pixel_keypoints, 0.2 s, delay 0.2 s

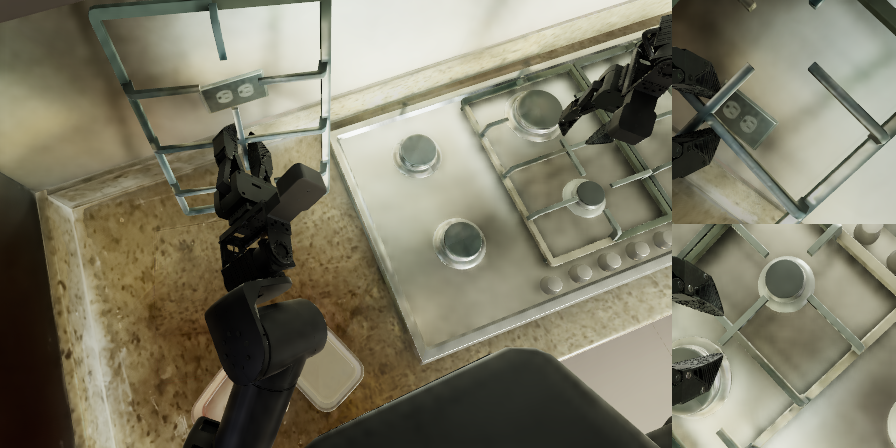R 481 -176 820, 0 32 95, -91 -39 13, 42. L -153 -146 663, -20 -81 55, 68 29 68, 30. Camera 812, 0 -32 -95

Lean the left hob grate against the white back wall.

R778315500756378499723359500 L418434517410353492399347522
